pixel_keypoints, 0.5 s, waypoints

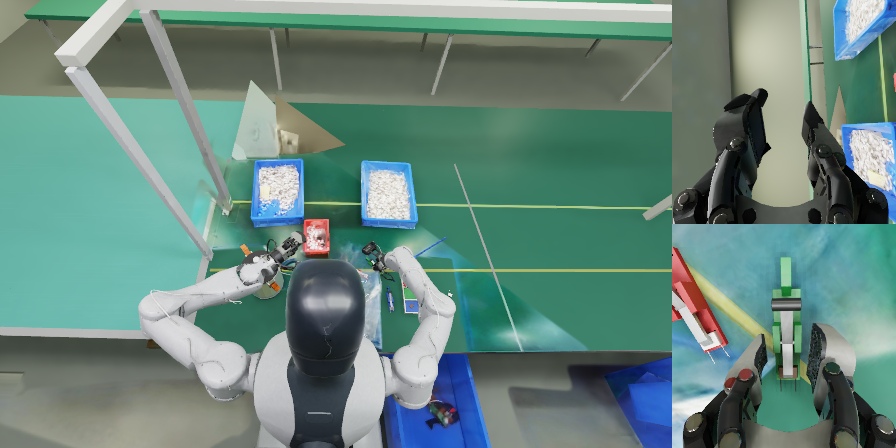R 201 210 1528, -30 25 92, 72 -57 39, 37. L -137 57 1226, 72 -57 40, -7 51 86, 28. Camera 1408, 2 -55 -84

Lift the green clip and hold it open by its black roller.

R551558501538565505541561496 L443549500466524496466518504
